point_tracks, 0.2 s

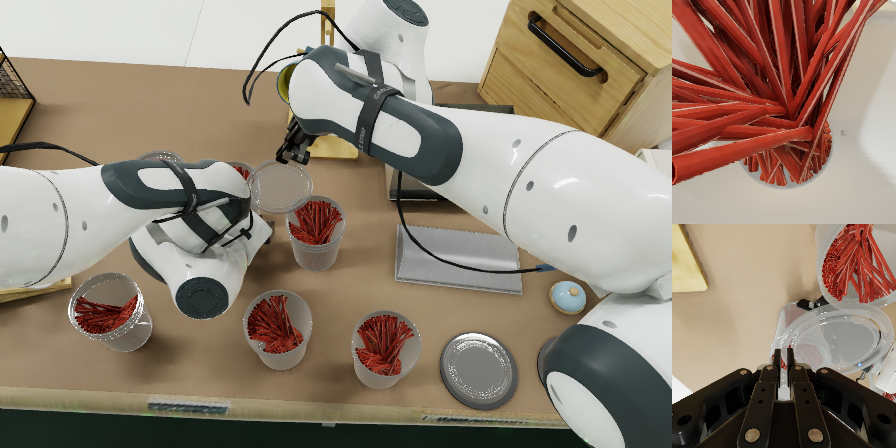R -90 -119 863, -50 42 76, -9 85 -52, 9. L -194 -8 994, -5 -32 95, 100 0 5, 88. Camera 857, 4 -53 -85
0: (316.7, 114.4, 0.772)
1: (284.9, 148.6, 0.871)
2: (282.6, 161.6, 0.856)
10: (228.5, 241.2, 0.880)
11: (265.2, 219.9, 0.996)
12: (210.5, 219.9, 0.991)

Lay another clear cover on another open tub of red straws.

0: (295.3, 107.2, 0.780)
1: (266.6, 142.6, 0.878)
2: (264.0, 151.2, 0.868)
10: (228.8, 241.5, 0.880)
11: (264.6, 220.1, 0.996)
12: (211.8, 220.0, 0.991)
